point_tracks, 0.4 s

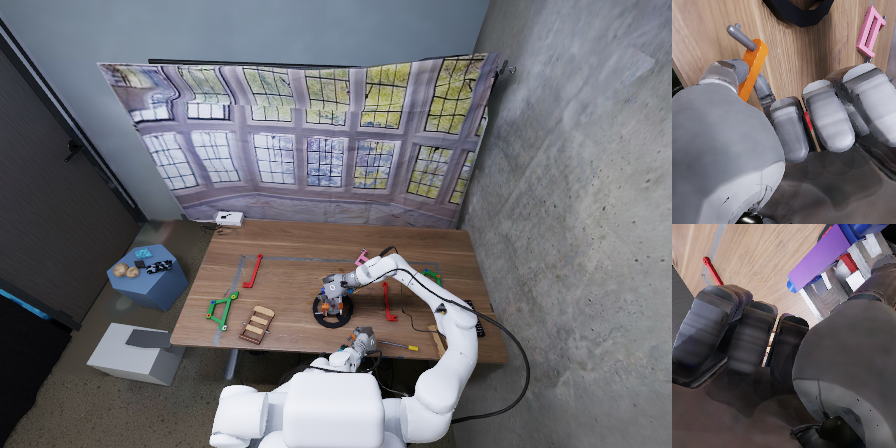R -11 296 1254, -5 18 98, 100 -5 6, 92, tips -67 -118 232, -64 -226 231, -23 -147 130, -4 -151 127, 16 -156 123. L 87 491 1209, -44 4 90, 78 -48 40, 7, tips -63 158 219, -63 173 220, -30 149 127, -9 149 125, 11 154 120. Camera 1293, 1 -65 -76
0: (334.7, 293.4, 1.136)
1: (320.5, 292.7, 1.251)
2: (346.2, 290.9, 1.258)
3: (-0.067, -0.118, 0.232)
4: (-0.064, -0.226, 0.231)
5: (-0.023, -0.147, 0.130)
6: (-0.004, -0.151, 0.127)
7: (0.016, -0.156, 0.123)
10: (372.2, 350.5, 1.102)
11: (359.0, 338.4, 1.215)
12: (354.2, 342.5, 1.204)
13: (-0.063, 0.158, 0.219)
14: (-0.063, 0.173, 0.220)
15: (-0.030, 0.149, 0.127)
16: (-0.009, 0.149, 0.125)
17: (0.011, 0.154, 0.120)

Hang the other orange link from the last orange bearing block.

0: (334.7, 293.5, 1.136)
1: (320.2, 292.7, 1.251)
2: (346.4, 290.9, 1.258)
10: (367.7, 338.6, 1.103)
11: (359.9, 325.7, 1.222)
12: (355.6, 327.5, 1.217)
13: (-0.063, 0.157, 0.220)
